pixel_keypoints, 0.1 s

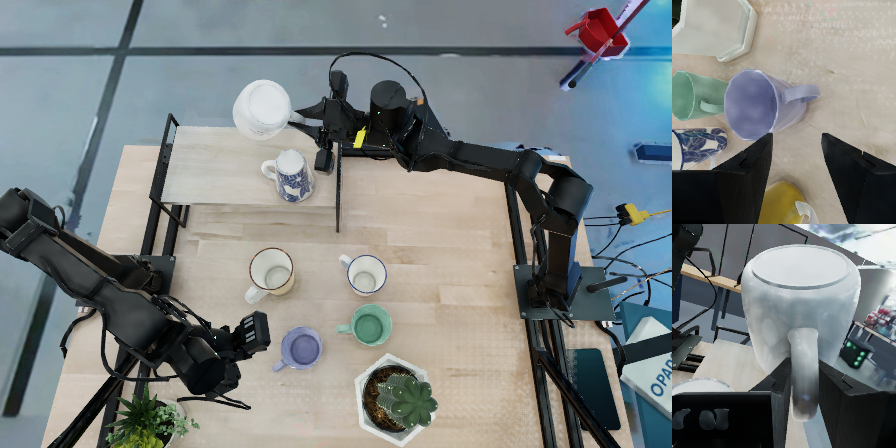R -80 -200 712, -98 -18 12, 18 -98 1, 14. L -157 245 719, 55 36 76, -80 49 34, 35. Camera 899, -1 -36 -93

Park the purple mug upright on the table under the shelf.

R522355508461350518463335520 L372692501410698512434688503
